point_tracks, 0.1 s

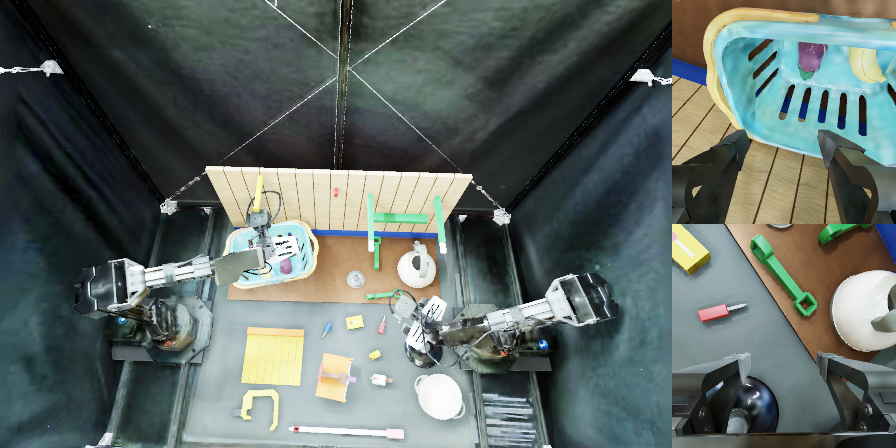R 231 273 1156, -22 -3 98, 57 -81 11, 64. L -159 77 1112, 12 -5 99, -96 26 13, 56. Camera 1228, 2 -44 -90
0: (431.7, 326.5, 1.038)
1: (405.5, 326.8, 1.151)
2: (420.9, 303.4, 1.160)
10: (268.8, 256.2, 0.993)
11: (268.6, 254.0, 1.117)
12: (293.4, 247.3, 1.107)

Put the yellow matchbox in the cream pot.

0: (425.3, 325.5, 1.035)
1: (401.7, 328.8, 1.148)
2: (415.5, 304.2, 1.158)
